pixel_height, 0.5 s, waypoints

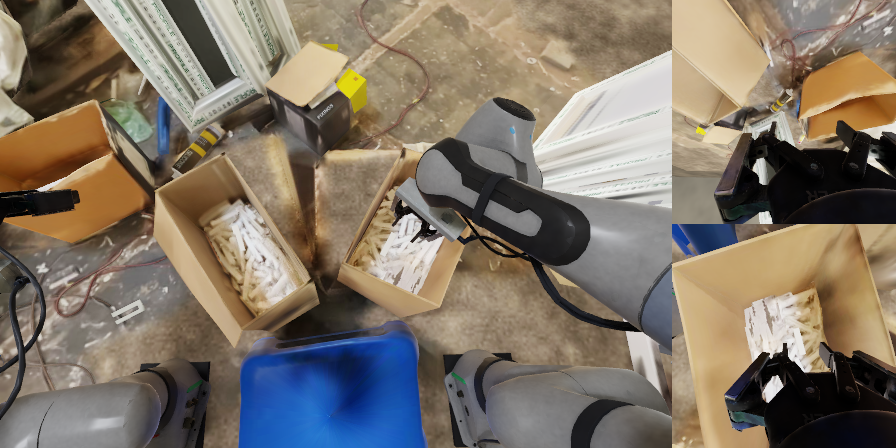R 163 720 220, -31 91 -28, -74 -4 67, 52. L -469 499 207, -2 87 49, -100 1 -6, 88. Camera 908, 0 95 31, 100 0 0

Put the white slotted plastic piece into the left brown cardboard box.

R393242078499501500501
